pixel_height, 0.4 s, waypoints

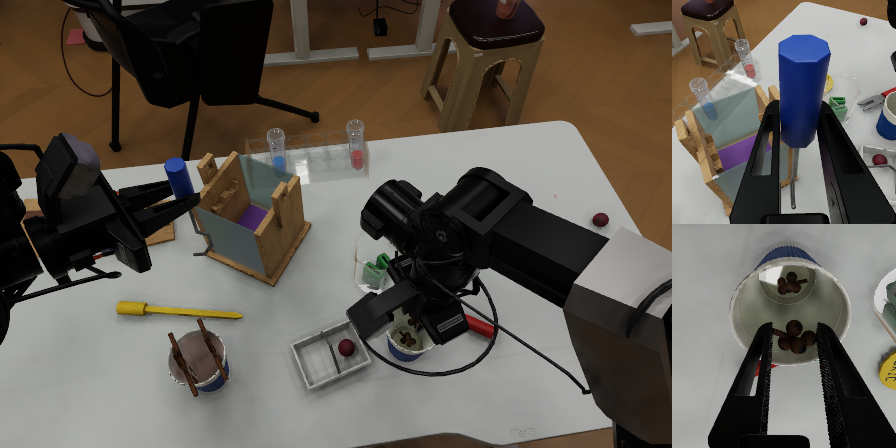R 106 581 227, -7 100 -2, -47 -1 88, 26. L -166 393 297, 77 19 61, 62 0 -79, 20. Camera 688, 0 84 55, 100 0 0

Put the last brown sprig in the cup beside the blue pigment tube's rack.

R408332059500500500497 L184193295500500500480
